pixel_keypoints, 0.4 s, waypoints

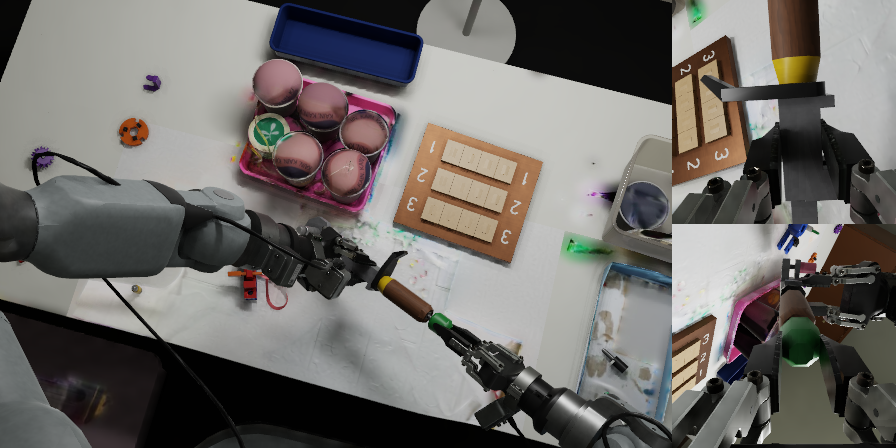R 151 145 1153, -71 -53 46, -54 0 -84, 26. L 45 69 1226, 66 19 73, -47 86 20, 24. Camera 1317, 0 -22 -97

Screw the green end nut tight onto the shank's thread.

R677735500607660490608649510 L476549499527577497534561501
